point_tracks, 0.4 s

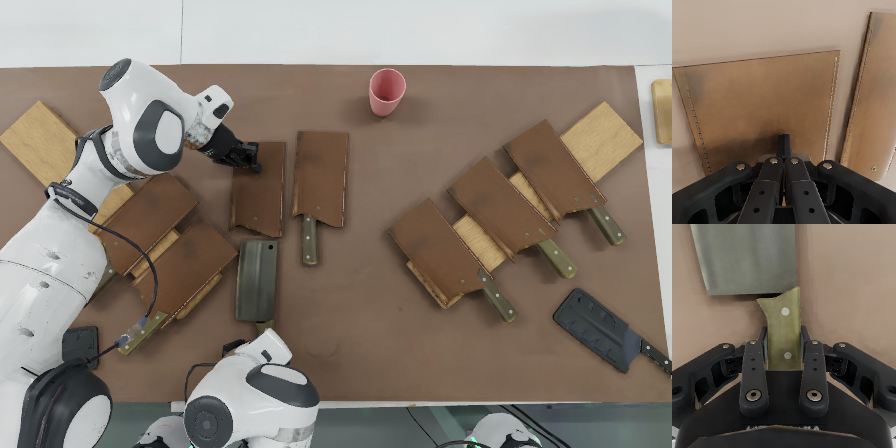R -157 261 810, 1 1 100, 100 9 -1, 34. L -186 -132 858, 46 30 84, 88 -5 -47, 0. Camera 860, 0 -12 -99
0: (252.0, 362.2, 0.690)
1: (252.7, 341.2, 0.810)
2: (277.2, 343.5, 0.809)
10: (219.1, 142.6, 0.758)
11: (259.7, 166.9, 0.854)
12: (253.0, 168.0, 0.863)

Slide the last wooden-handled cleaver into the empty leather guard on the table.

0: (252.2, 349.2, 0.694)
1: (260.6, 331.1, 0.815)
2: (269.6, 331.9, 0.814)
10: (219.9, 144.4, 0.765)
11: (260.3, 167.7, 0.861)
12: (253.7, 168.8, 0.870)
